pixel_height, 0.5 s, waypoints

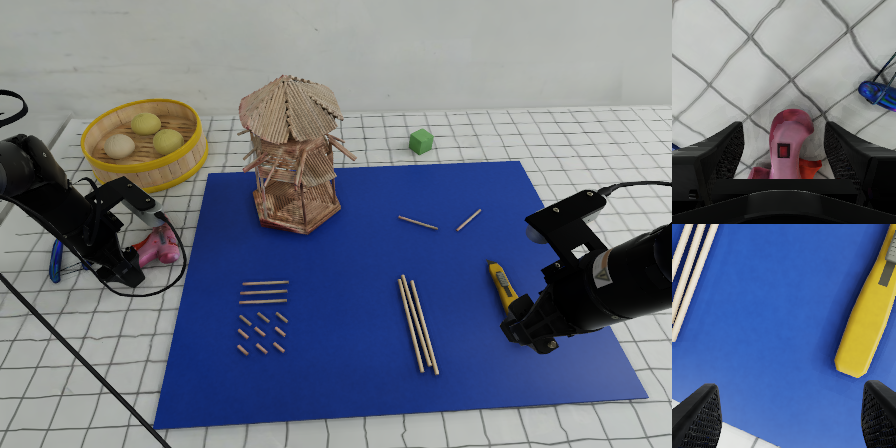R 220 418 230, -15 95 27, 88 0 48, 59. L -324 513 370, 12 99 10, -75 3 66, 63. Camera 535, 0 75 66, 100 0 0

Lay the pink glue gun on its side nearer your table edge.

R532317117500500500501 L123267020501500501495
